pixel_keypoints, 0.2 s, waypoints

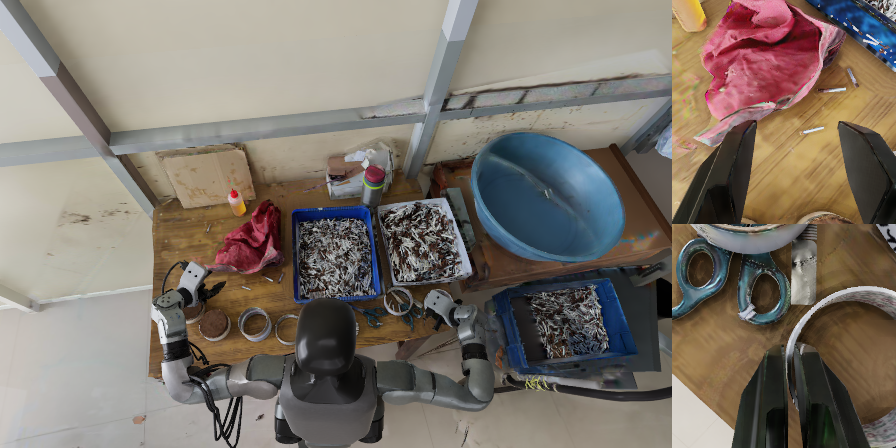R 284 264 1167, -40 14 91, 56 -75 36, 4. L -327 149 1077, 47 -30 83, 81 52 -27, 47. Camera 1166, 2 -48 -88

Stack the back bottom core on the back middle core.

R628630464597630468599624466 L346611500391593499371570501
